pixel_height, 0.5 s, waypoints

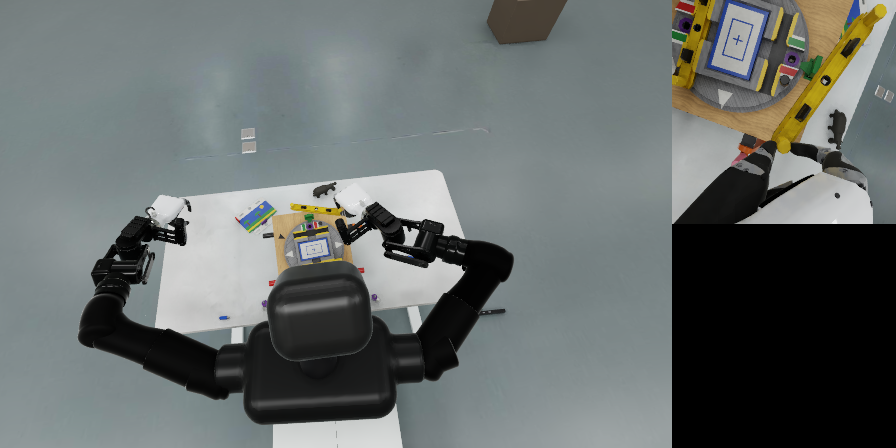R -1 928 569, -32 93 19, -47 -33 81, 11, tips -3 147 195, -4 163 211, -20 118 166, -41 123 160, -62 131 156. L -498 978 582, 23 93 29, 13 -32 94, 31, tips 13 117 202, 14 168 216, 27 115 170, 49 119 164, 70 124 158. Camera 1151, -1 87 49, 100 1 0

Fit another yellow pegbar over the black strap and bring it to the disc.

R295231194512468496489t500500500i500500500m500500500 L189216174500500500499t500500500i500501500r500500500
